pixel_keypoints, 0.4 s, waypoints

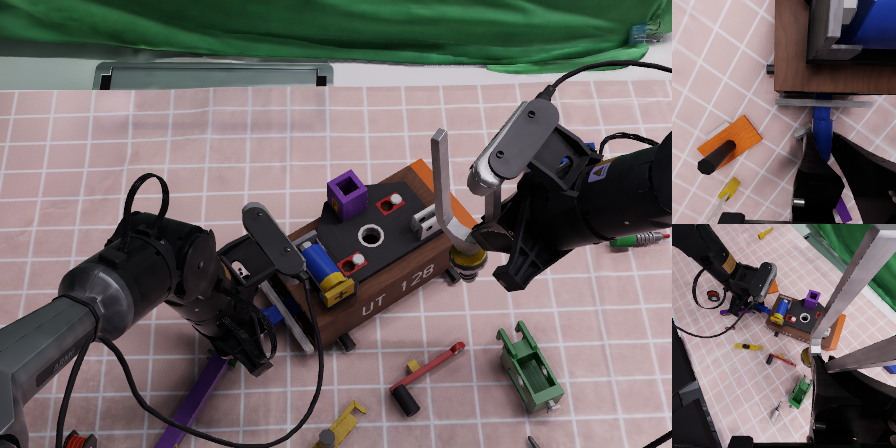R 133 5 747, -49 17 85, 55 -69 46, 14. L -92 104 885, 20 36 91, 56 72 -41, 21. Camera 861, 0 -49 -87

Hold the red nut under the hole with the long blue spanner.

R758468500649520504659496496 L376596501418661506409638496
